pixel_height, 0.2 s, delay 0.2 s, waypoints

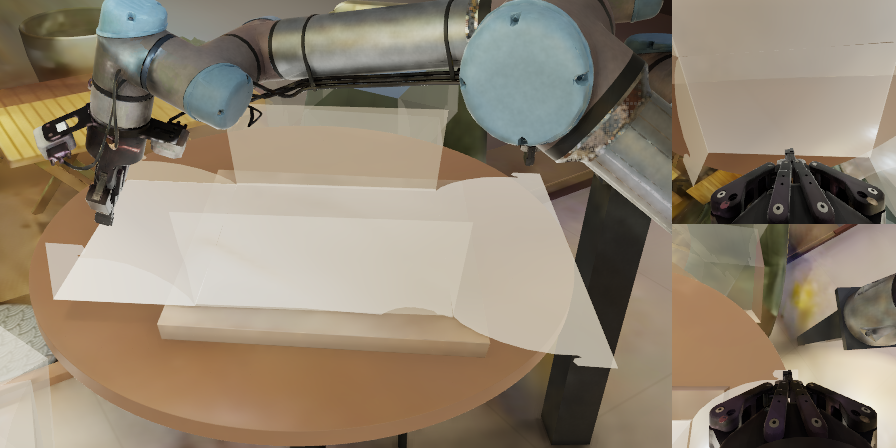R 330 542 1103, 6 99 13, 100 -6 -4, 0. L -320 537 888, -29 95 10, -6 9 -99, 0. Camera 604, 1 52 85, 100 -1 0

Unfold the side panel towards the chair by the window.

R520146086501500502499 L104216068501500500499
